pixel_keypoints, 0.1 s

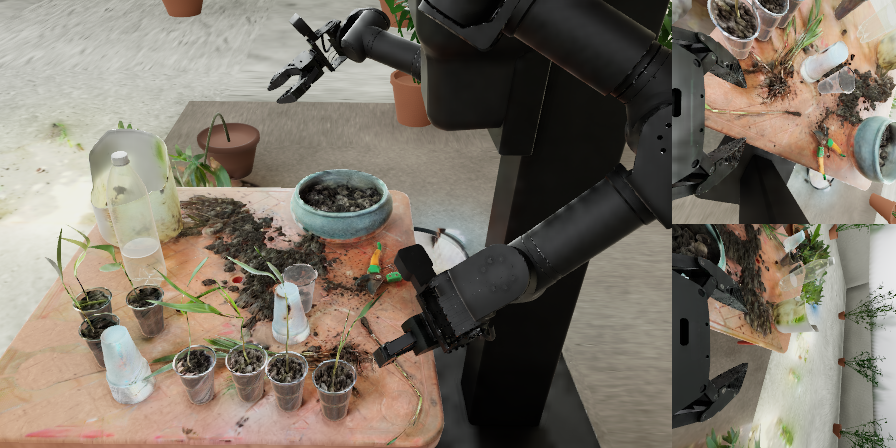R -181 -328 1522, -77 64 8, -34 -51 79, 95. L 123 237 1037, -23 47 85, 89 -26 38, 91. Camera 826, 0 -83 -56

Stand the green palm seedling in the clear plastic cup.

L589670511581690502549709518
